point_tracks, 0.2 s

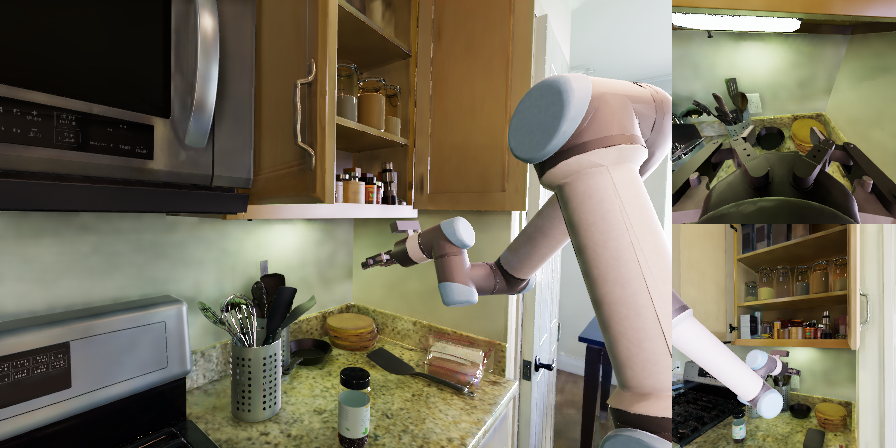R 114 118 960, -58 34 73, 78 -1 63, 85. Camera 494, 2 -100 -4
0: (405.9, 253.0, 0.872)
1: (362.1, 266.2, 0.927)
2: (387.6, 263.0, 0.992)

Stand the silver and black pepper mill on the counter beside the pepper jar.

0: (417.2, 214.4, 0.921)
1: (375.7, 229.6, 0.980)
2: (400.1, 229.0, 1.042)
